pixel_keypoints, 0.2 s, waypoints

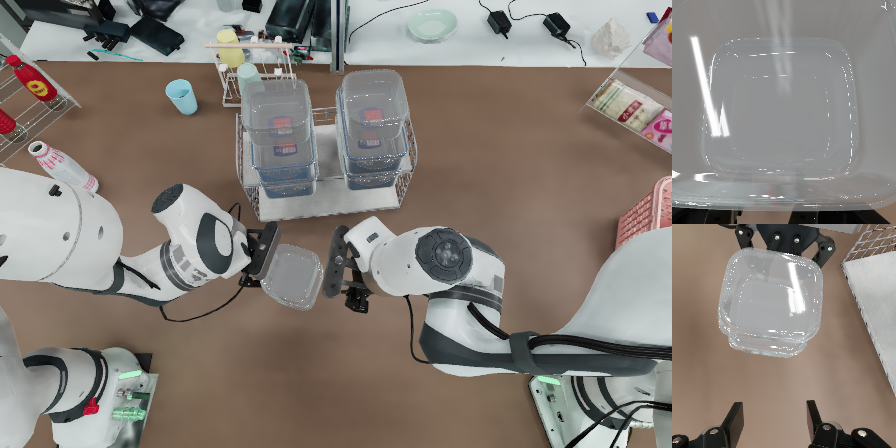R 28 115 759, -31 21 93, 15 -95 27, 57. L -155 120 897, 39 48 78, -28 88 -39, 41. Camera 909, 0 -40 -91

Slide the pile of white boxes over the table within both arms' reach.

R536574500511606501516556499 L418548495443591499450561496
